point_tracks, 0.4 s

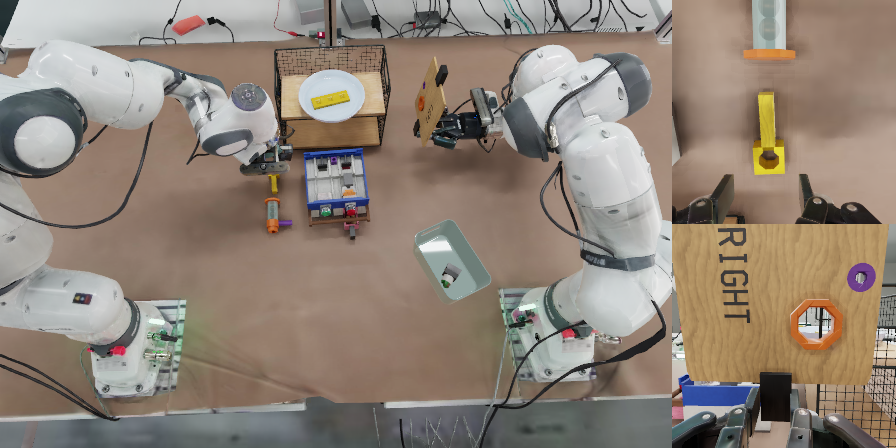R 235 -264 1118, -100 6 -2, -7 -91 40, 26. L -189 -177 1163, -2 26 97, -100 8 -4, 52. Camera 1055, -1 -40 -91
0: (462.6, 127.1, 1.121)
1: (421.3, 136.3, 1.109)
2: (418.8, 122.7, 1.128)
10: (264.4, 144.2, 1.047)
11: (258.4, 163.8, 1.162)
12: (283.3, 162.0, 1.164)

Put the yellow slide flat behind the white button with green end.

0: (462.6, 127.1, 1.121)
1: (420.6, 132.4, 1.114)
2: (419.5, 126.5, 1.122)
10: (264.1, 145.7, 1.048)
11: (258.5, 164.5, 1.163)
12: (283.3, 162.3, 1.165)
